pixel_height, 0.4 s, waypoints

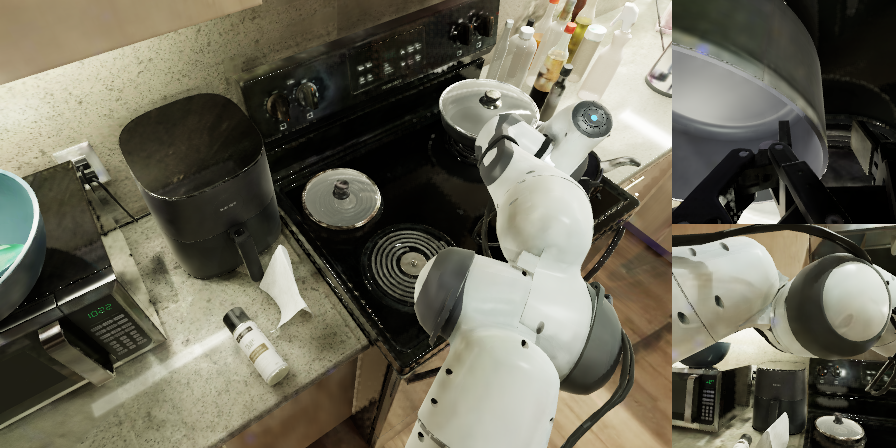R 441 757 733, 7 86 51, -100 7 1, 49. Camera 883, 0 80 60, 100 0 0

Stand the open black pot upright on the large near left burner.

R519166126500501501499
